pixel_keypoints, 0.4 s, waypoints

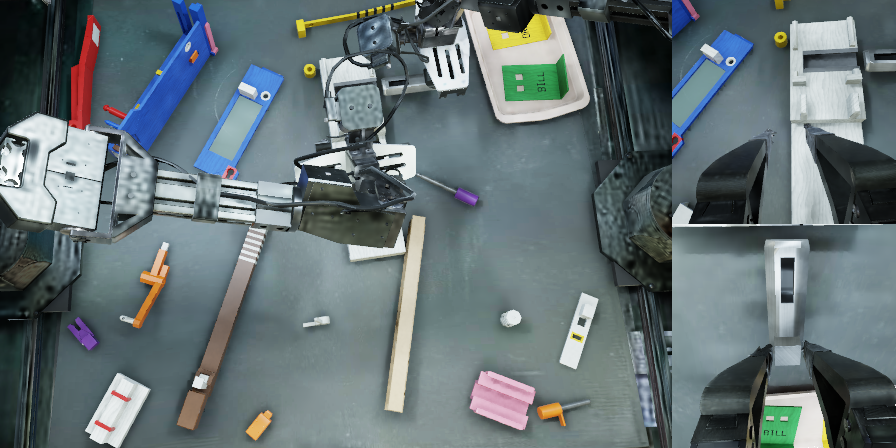R 146 -219 908, -1 25 97, -14 -96 25, 20. L 2 -110 835, -23 -52 83, 97 -18 15, 21. Camera 874, -1 -24 -97

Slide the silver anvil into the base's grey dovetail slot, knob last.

R613212497599288500596270495 L522455542517373524491380528
